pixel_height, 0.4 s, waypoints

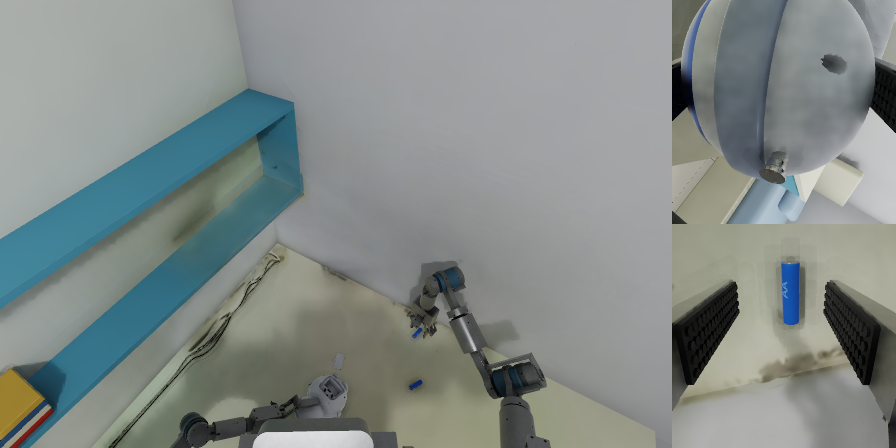R 318 1239 619, 8 99 9, -69 -1 73, 51. L -73 1232 335, 81 51 30, 38 -83 40, 88. Camera 1299, 0 73 69, 100 0 0

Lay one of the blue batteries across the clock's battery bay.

R417329056499500500498 L313412063499500501459
